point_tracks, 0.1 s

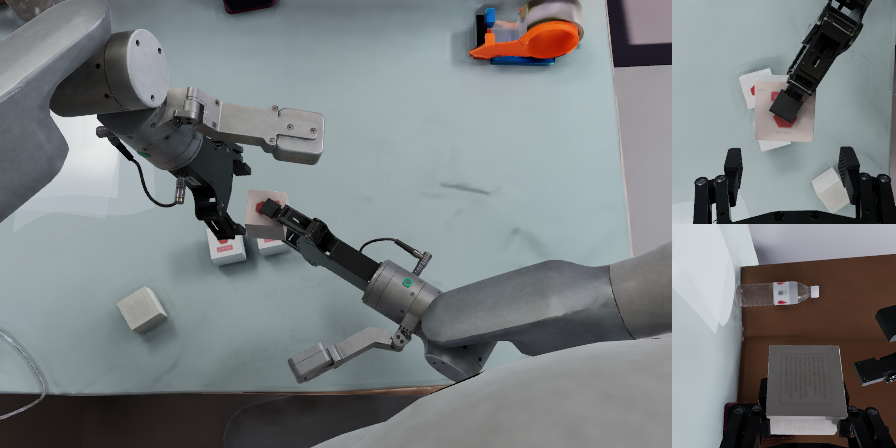R -69 -5 826, -84 -51 20, 0 -37 -93, 38. L -109 -29 772, 28 33 90, -4 94 -33, 63. Camera 985, 0 -27 -96
0: (363.8, 273.7, 0.802)
1: (278.5, 228.7, 0.853)
2: (274.7, 209.9, 0.800)
10: (184.1, 150.2, 0.664)
11: (232.5, 233.5, 0.758)
12: (239.3, 162.3, 0.786)

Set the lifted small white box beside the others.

0: (358.0, 272.9, 0.799)
1: (270.8, 221.9, 0.831)
2: (269.3, 215.7, 0.813)
10: (184.5, 147.8, 0.659)
11: (233.5, 232.2, 0.753)
12: (240.4, 161.1, 0.781)
